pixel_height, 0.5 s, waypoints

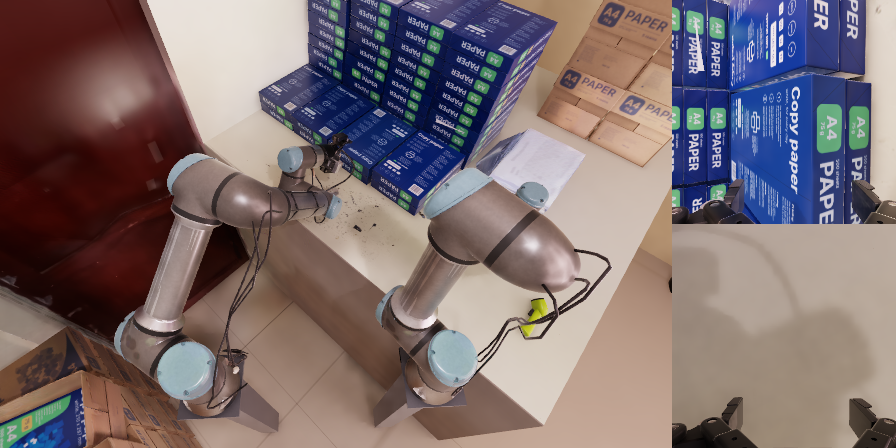R 528 1031 584, 0 100 0, 32 0 -95, 88. L 49 954 962, 59 51 62, -35 86 -37, 88. Camera 1082, 1 83 56, 100 -1 0

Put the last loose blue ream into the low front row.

R490252052 L332150189500500500500
